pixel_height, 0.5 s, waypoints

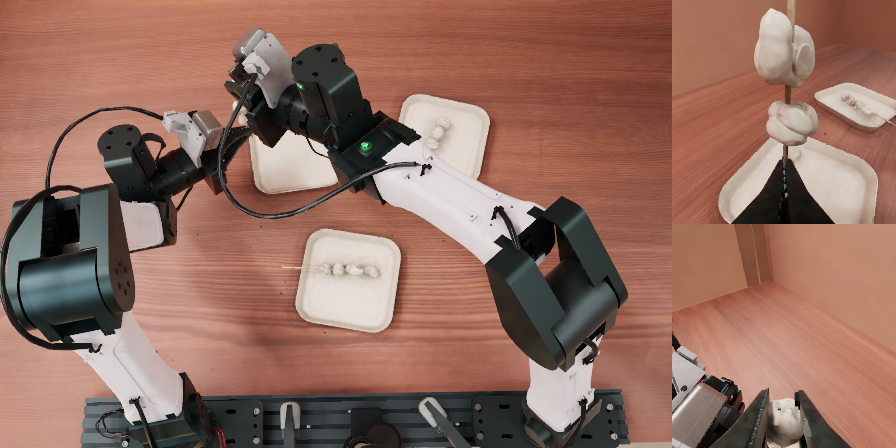R -143 661 410, -79 31 52, 56 4 83, 17. L -152 781 401, 80 14 59, 60 -2 -80, 1. Camera 894, -2 95 31, 100 2 0

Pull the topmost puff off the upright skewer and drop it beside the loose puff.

R259073301510499508498 L246133114500501500499
